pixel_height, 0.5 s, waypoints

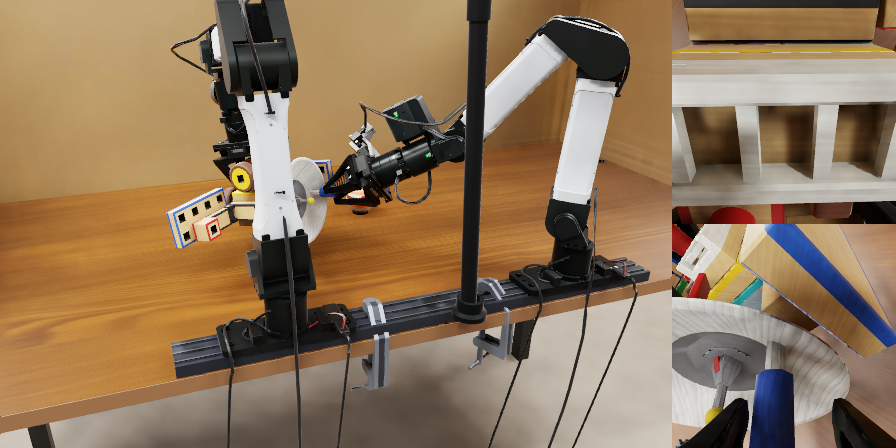R -4 386 1020, -87 47 14, 46 69 56, 41. L -150 371 1018, 18 98 -10, 85 -21 -48, 63. Camera 517, 0 40 92, 100 1 0

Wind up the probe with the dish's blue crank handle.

R332193132501500501499 L255186146500500500460
